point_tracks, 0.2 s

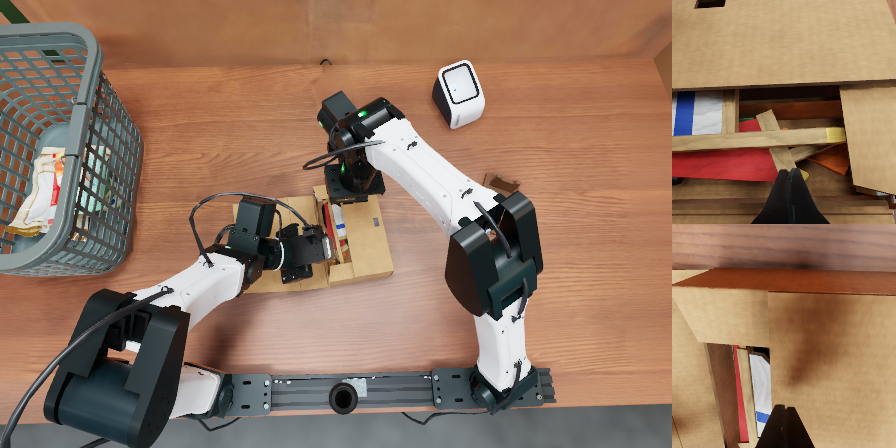R 21 -48 766, -14 38 91, 98 -11 20, 0. L -23 62 769, 76 4 64, 17 95 -26, 0. Camera 793, 0 -33 -95
0: (358.3, 169.2, 0.656)
1: (341.6, 200.4, 0.764)
2: (351.3, 199.4, 0.768)
10: (272.3, 255.9, 0.692)
11: (325.5, 259.8, 0.766)
12: (323.8, 250.1, 0.771)

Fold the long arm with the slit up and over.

0: (357.9, 163.1, 0.642)
1: (338.9, 193.2, 0.751)
2: (348.8, 192.4, 0.755)
10: (264.3, 243.3, 0.657)
11: (321.5, 245.9, 0.731)
12: (319.8, 235.7, 0.735)
